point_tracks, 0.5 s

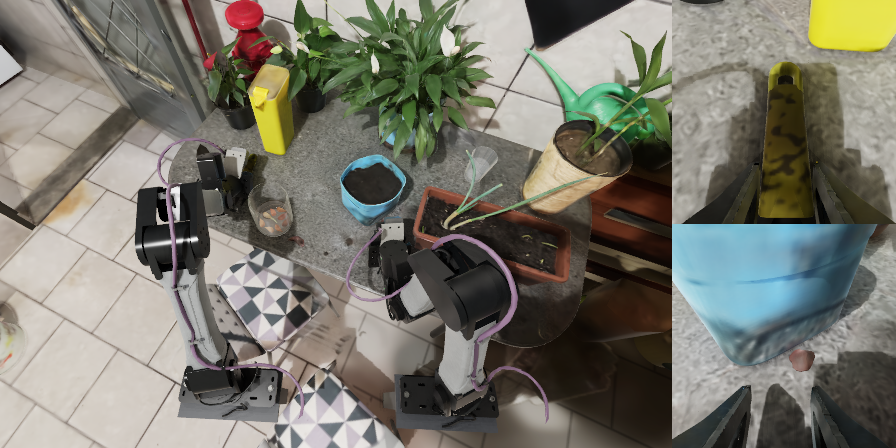R 123 27 885, -7 -60 80, 100 -6 3, 35. L -267 -141 989, 15 -40 90, 98 19 -8, 30. Camera 832, 1 -46 -89
0: (392.0, 266.2, 0.789)
1: (372.6, 234.9, 0.884)
2: (393.3, 233.6, 0.886)
10: (226.5, 188.4, 0.880)
11: (252.9, 177.4, 0.987)
12: (236.6, 174.3, 0.991)

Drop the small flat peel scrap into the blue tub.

0: (398.1, 251.9, 0.817)
1: (375.7, 225.8, 0.913)
2: (393.3, 223.0, 0.918)
10: (226.5, 188.7, 0.880)
11: (255.8, 178.7, 0.986)
12: (234.3, 174.7, 0.992)
